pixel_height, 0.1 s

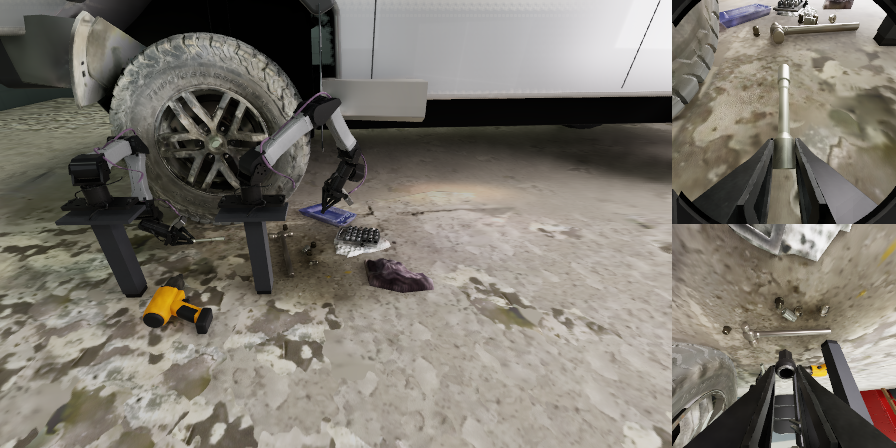R -45 587 1131, -46 88 -15, 27 -2 -96, 21. L -625 744 1113, 84 52 14, 15 1 -99, 22. Camera 789, 0 51 86, 100 0 0

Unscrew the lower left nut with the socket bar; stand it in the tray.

R336210187505493485479 L191240046498500499478
